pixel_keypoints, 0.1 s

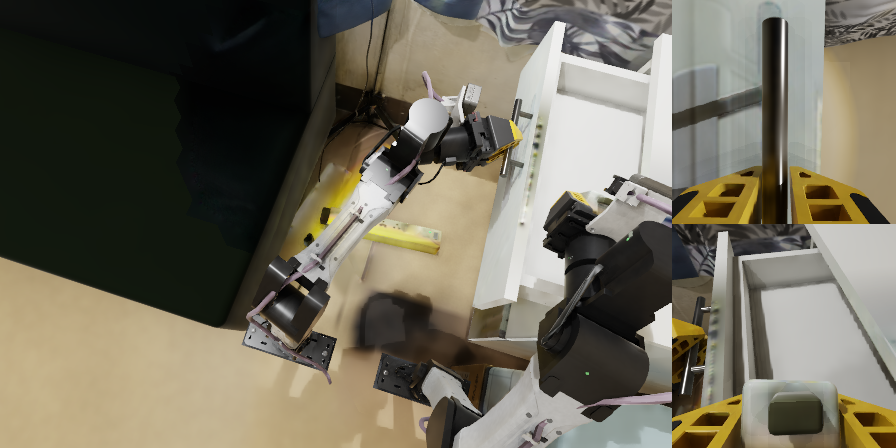R 344 -22 553, 40 -62 67, 89 43 -13, 36. L 294 -141 681, 99 -11 6, 3 -30 -95, 12. Camera 1321, 1 -28 -96

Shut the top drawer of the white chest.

R755568500738465498768486502 L571373498643355508639365492
